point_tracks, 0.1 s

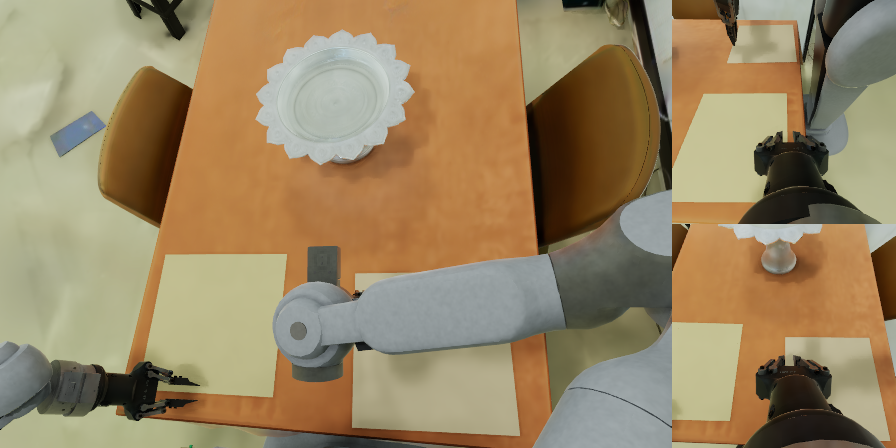R 28 130 784, 19 6 98, 98 -3 -18, 20. L -262 311 813, 65 31 70, -5 93 -37, 24. Camera 849, -18 -37 -91
0: (339.7, 305.5, 0.667)
1: (340.6, 297.1, 0.788)
2: (363.0, 297.2, 0.780)
10: (130.1, 389.9, 0.729)
11: (191.5, 405.7, 0.805)
12: (195.5, 380.0, 0.821)

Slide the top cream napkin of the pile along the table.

0: (340.0, 305.2, 0.666)
1: (340.9, 296.8, 0.788)
2: (363.3, 297.0, 0.780)
10: (130.3, 389.0, 0.730)
11: (191.4, 404.8, 0.806)
12: (195.4, 379.5, 0.822)
